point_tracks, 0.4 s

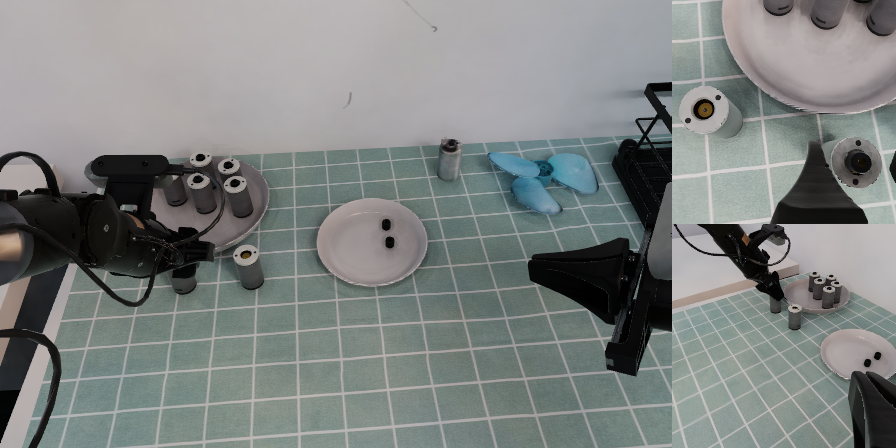R 172 37 459, -80 -11 59, 51 -64 57, 0. L -195 38 664, 9 17 98, 100 3 -10, 44. Camera 566, -5 -67 -74
0: (723.2, 297.2, 0.388)
1: (542.5, 277.7, 0.454)
2: (549.9, 260.8, 0.465)
10: (124.9, 242.5, 0.546)
11: (197.6, 257.2, 0.661)
12: (145.6, 255.5, 0.667)

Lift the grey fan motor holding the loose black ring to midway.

0: (723.1, 297.0, 0.388)
1: (542.4, 277.4, 0.454)
2: (549.8, 260.5, 0.465)
10: (126.4, 275.7, 0.554)
11: (200.0, 265.0, 0.670)
12: (148.1, 262.8, 0.676)
